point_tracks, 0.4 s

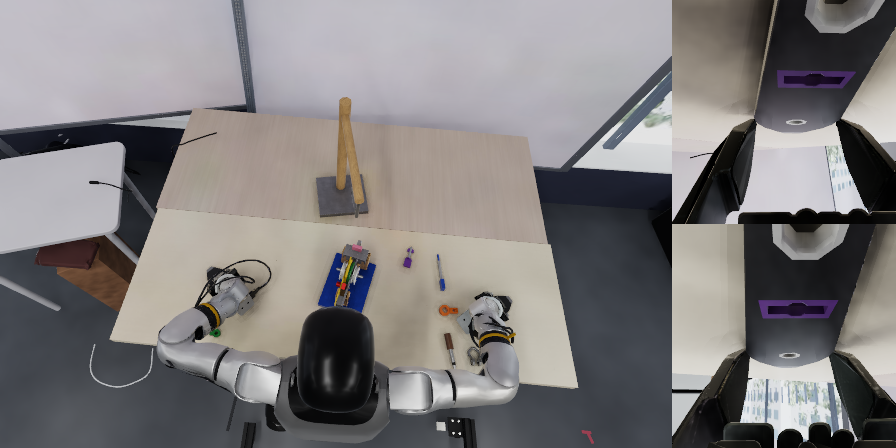R 440 225 1065, 55 10 83, -47 -78 41, 56. L -322 155 1081, -48 -4 88, -70 62 -35, 55. Camera 1041, 2 -49 -87
0: (487.2, 309.7, 0.966)
1: (506.4, 318.5, 1.049)
2: (488.6, 294.4, 1.081)
10: (230.1, 287.9, 0.975)
11: (208.6, 289.1, 1.067)
12: (230.4, 270.8, 1.094)

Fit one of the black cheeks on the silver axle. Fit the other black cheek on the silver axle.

0: (487.0, 309.1, 0.955)
1: (505.0, 316.4, 1.041)
2: (489.8, 296.1, 1.068)
10: (230.9, 287.7, 0.965)
11: (210.8, 288.1, 1.058)
12: (229.6, 272.6, 1.082)
